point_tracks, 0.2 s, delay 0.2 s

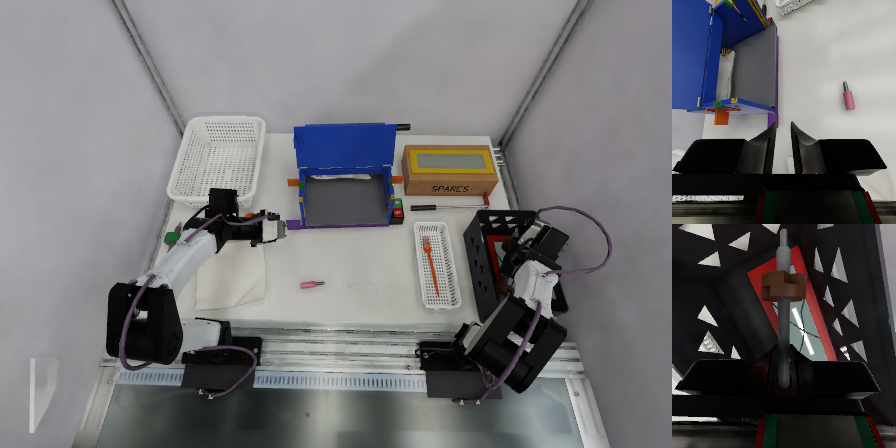R 473 121 962, 25 -4 97, 91 36 -22, 17. L -143 18 945, 84 3 54, 4 99 -11, 20. Camera 960, 0 -51 -86
0: (519.2, 276.2, 0.846)
1: (501.3, 265.4, 0.966)
2: (515.0, 270.7, 0.958)
10: (239.0, 230.0, 0.881)
11: (283.1, 238.1, 0.943)
12: (282.8, 223.4, 0.947)

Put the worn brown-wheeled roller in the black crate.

0: (516.9, 277.4, 0.860)
1: (502.9, 266.9, 0.978)
2: (510.2, 269.7, 0.974)
10: (238.9, 229.9, 0.881)
11: (283.1, 238.1, 0.943)
12: (282.8, 223.3, 0.947)
